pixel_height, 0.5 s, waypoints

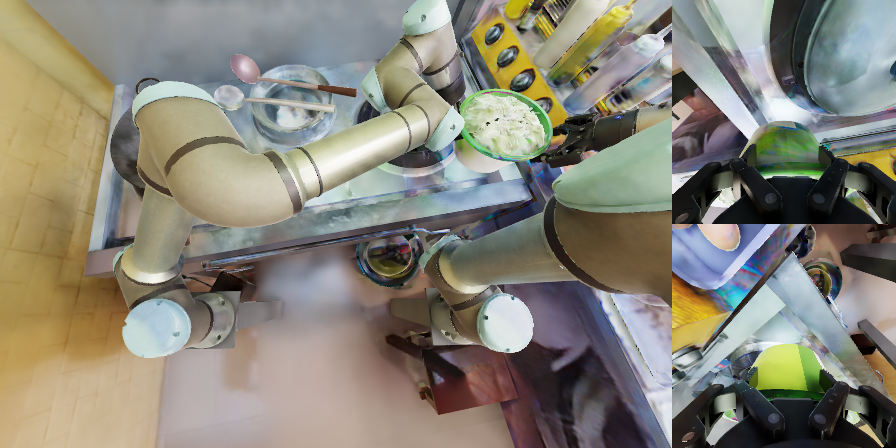R 527 529 386, -50 80 33, -55 0 -84, 88. L 338 530 461, 59 80 -9, 15 0 99, 88. Camera 740, -1 95 31, 100 1 0

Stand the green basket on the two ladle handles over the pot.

R531142232500500500500 L454119233500500500500
